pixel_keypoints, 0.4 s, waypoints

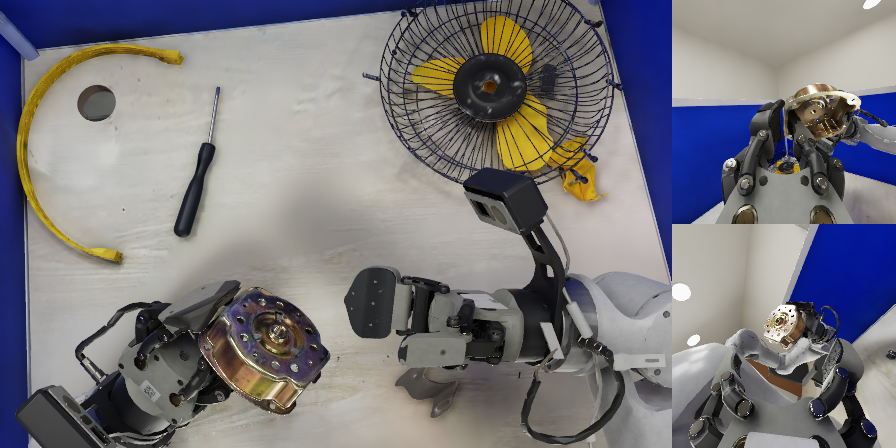R 23 73 557, -96 -5 -29, -28 -19 94, 116. L -77 62 542, 57 -61 -56, 70 71 -7, 4. Camera 908, 0 -18 -98

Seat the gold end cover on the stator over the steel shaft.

R673654497568702492503627486 L332752488418663477399633475
